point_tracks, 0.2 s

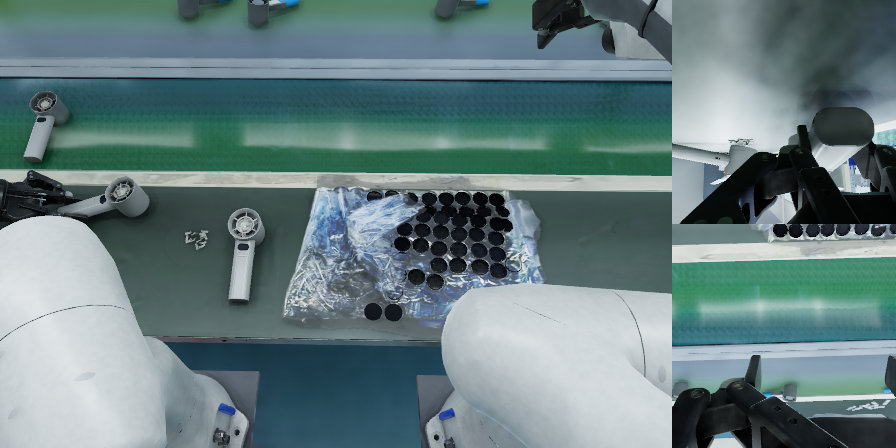R 278 -206 523, 0 11 99, -100 -5 0, 88. L -475 -25 850, 82 12 56, -23 -83 51, 35. Camera 717, -1 -56 -83
0: (651.5, -24.3, 0.404)
1: (626.4, 45.8, 0.523)
2: (532.3, 41.6, 0.523)
10: (0.9, 201.1, 0.783)
11: (81.1, 198.8, 0.864)
12: (79.5, 222.6, 0.836)

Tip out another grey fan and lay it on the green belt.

10: (-8.3, 187.8, 0.736)
11: (74.8, 197.2, 0.820)
12: (75.0, 205.2, 0.809)
